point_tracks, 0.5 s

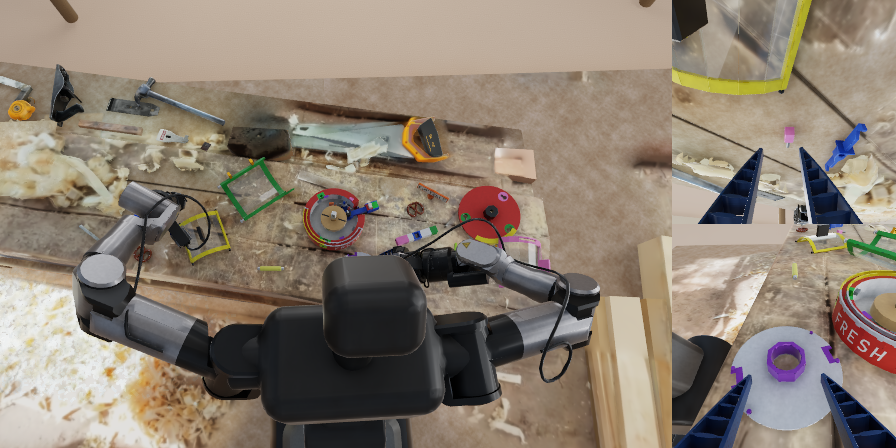R 112 138 1246, -87 17 47, -3 -95 30, 66. L -493 -44 1280, -22 1 98, -80 57 -18, 33. Camera 1271, 1 -30 -95
0: (415.4, 267.5, 1.190)
1: (376.0, 287.6, 1.234)
2: (374.4, 257.9, 1.259)
10: (160.0, 207.1, 1.163)
11: (159.3, 214.0, 1.275)
12: (175.2, 203.8, 1.285)

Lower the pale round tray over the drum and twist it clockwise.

0: (398.9, 269.5, 1.214)
1: (360.9, 289.4, 1.257)
2: (359.6, 260.0, 1.283)
10: (160.0, 207.2, 1.163)
11: (159.3, 214.1, 1.275)
12: (175.3, 203.8, 1.285)
